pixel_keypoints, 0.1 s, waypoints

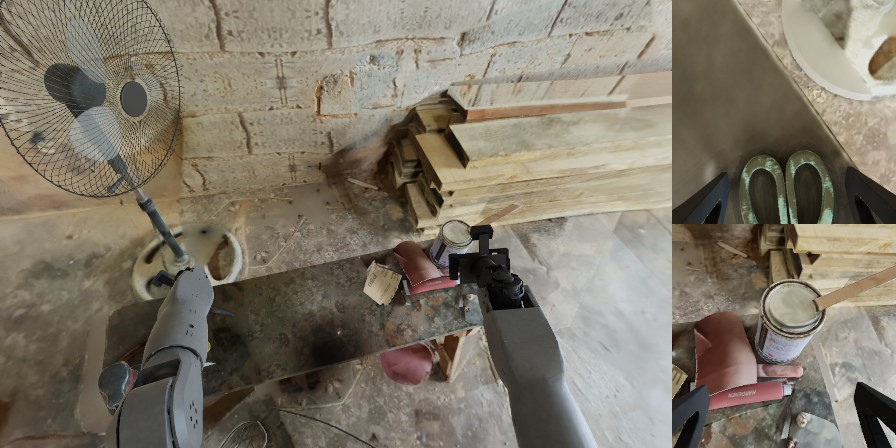R 344 81 847, 8 -27 96, 99 -11 -11, 89. L -459 237 1025, -41 41 81, 36 -75 56, 70. Base. Camera 978, 0 -60 -80

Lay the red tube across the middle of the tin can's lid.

R649576500618550497646545504 L354598500362593502342635497 B500500500
